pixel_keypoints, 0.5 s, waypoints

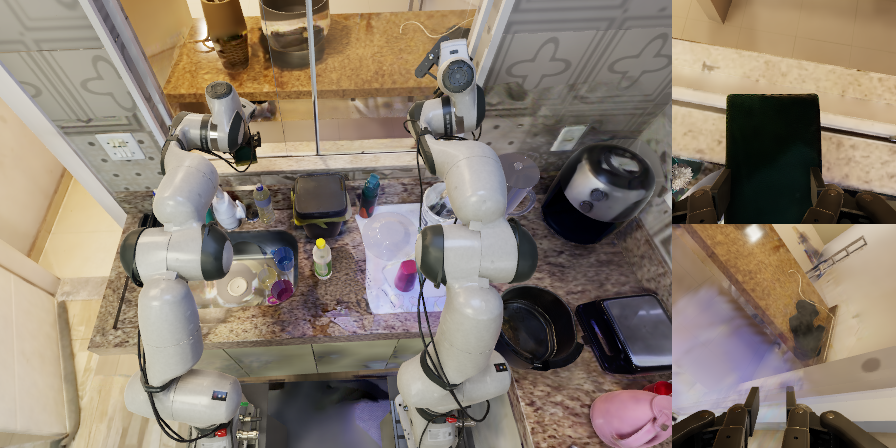R 354 -453 1144, 23 -36 90, 59 -68 -43, 27. L -322 -250 1306, -5 28 96, 97 -21 11, 65. Camera 1456, -1 -54 -84

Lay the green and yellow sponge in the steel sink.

R610278495604284493613269496 L402393463415415465402420467
